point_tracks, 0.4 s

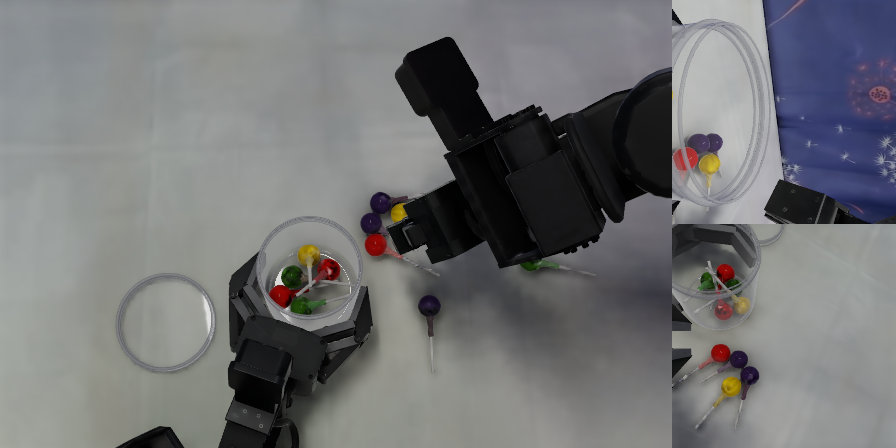R 67 7 768, -37 18 91, 81 -41 41, 14. L -20 43 834, 32 -84 44, 94 32 -9, 99. Camera 862, 0 -29 -96
0: (478.6, 205.6, 0.659)
1: (395.0, 239.7, 0.761)
2: (423.5, 224.4, 0.775)
10: (272.8, 378.1, 0.782)
11: (372.4, 286.2, 0.829)
12: (259.8, 247.9, 0.840)

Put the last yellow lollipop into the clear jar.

0: (518.8, 203.4, 0.686)
1: (427.8, 237.0, 0.785)
2: (449.1, 213.0, 0.800)
10: (272.7, 378.0, 0.782)
11: (363.2, 282.8, 0.829)
12: (268.7, 250.8, 0.839)
